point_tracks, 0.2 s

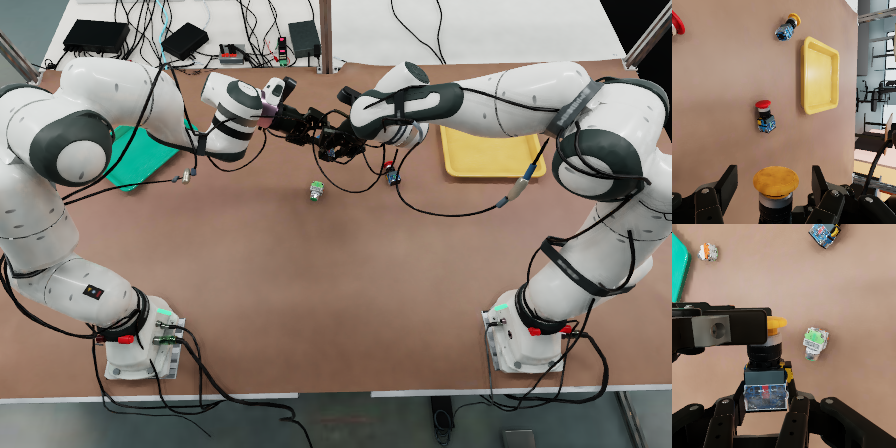R -24 -193 1094, -57 38 73, 82 23 52, 39. L -27 -251 1123, 82 23 52, 57 -33 -75, 69. Camera 1117, -1 -44 -90
0: (353.0, 131.9, 1.006)
1: (318.6, 151.9, 1.079)
2: (336.1, 158.6, 1.110)
10: (290.0, 121.5, 1.060)
11: (335.5, 129.0, 1.089)
12: (318.5, 144.4, 1.156)

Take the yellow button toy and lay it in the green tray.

0: (353.0, 131.8, 1.006)
1: (324.5, 154.1, 1.089)
2: (330.5, 156.4, 1.100)
10: (291.0, 121.6, 1.060)
11: (336.4, 129.1, 1.089)
12: (319.5, 144.4, 1.156)
